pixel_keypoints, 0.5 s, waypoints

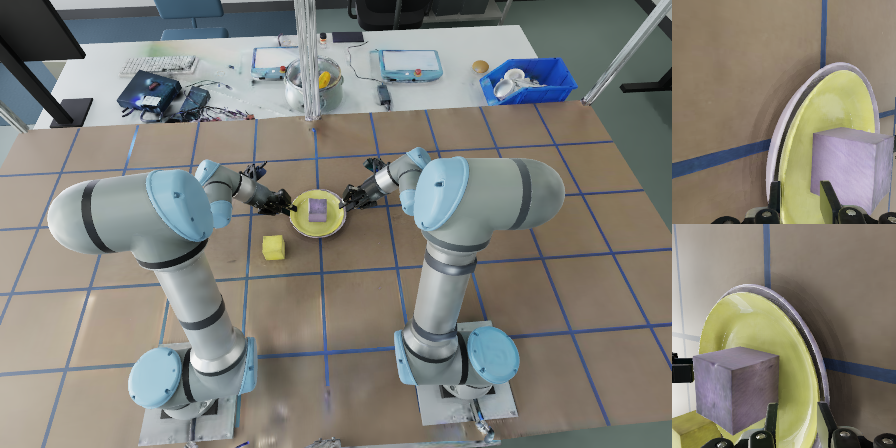R 31 -59 1167, -69 40 60, 72 30 63, 29. L -152 -46 1164, 70 32 64, 71 -40 -58, 30. Camera 1038, 0 -50 -87

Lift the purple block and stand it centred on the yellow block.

R547442483515464486522470481 L413455480448471483440479479
